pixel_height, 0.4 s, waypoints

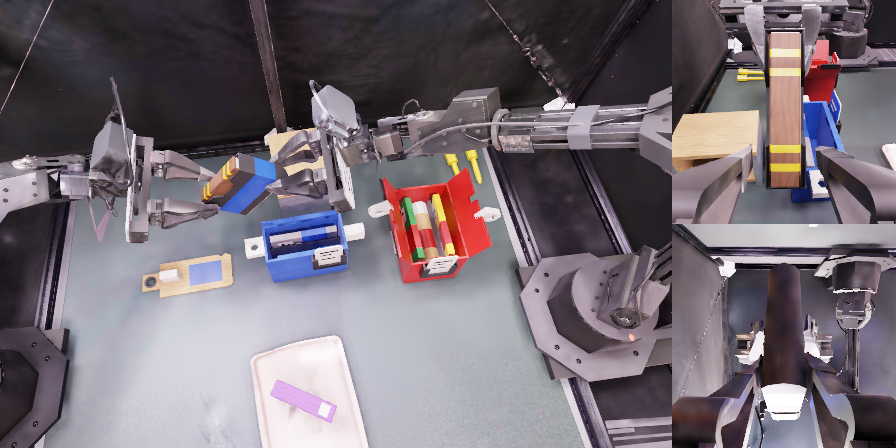R -92 515 325, -96 25 -13, 14 1 -99, 27. L -182 539 313, 92 37 13, 13 1 -99, 43. Camera 732, 0 90 44, 100 0 0

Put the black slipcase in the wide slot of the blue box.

R272177217500500500489 L211193193500500500473
